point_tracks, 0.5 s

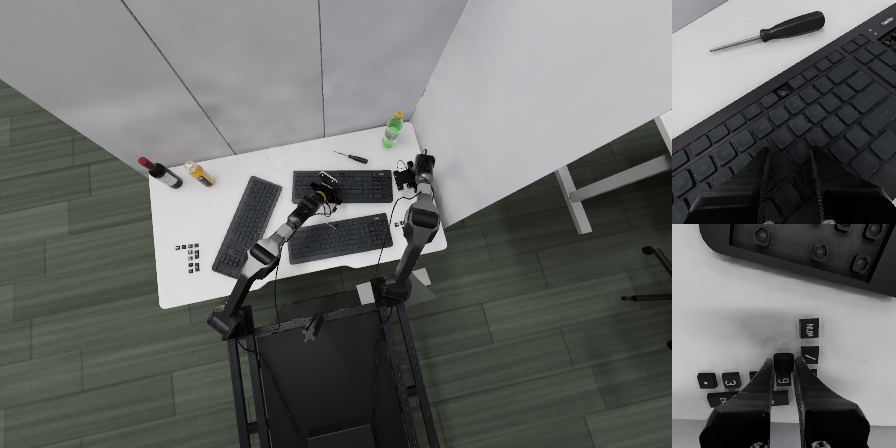R 315 -168 1260, 2 24 97, -24 -94 24, 15. L -12 -155 1264, 38 -38 84, 82 56 -12, 32. Camera 1230, 0 -21 -98
0: (417.1, 173.0, 1.143)
1: (411.3, 188.3, 1.256)
2: (408.9, 180.9, 1.264)
10: (321.1, 196.2, 1.163)
11: (338.2, 191.1, 1.261)
12: (328.1, 184.4, 1.267)

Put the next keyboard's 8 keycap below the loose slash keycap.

0: (417.3, 174.6, 1.153)
1: (411.4, 189.1, 1.266)
2: (409.3, 182.5, 1.273)
10: (320.9, 196.4, 1.168)
11: (337.3, 191.9, 1.267)
12: (327.6, 185.4, 1.274)
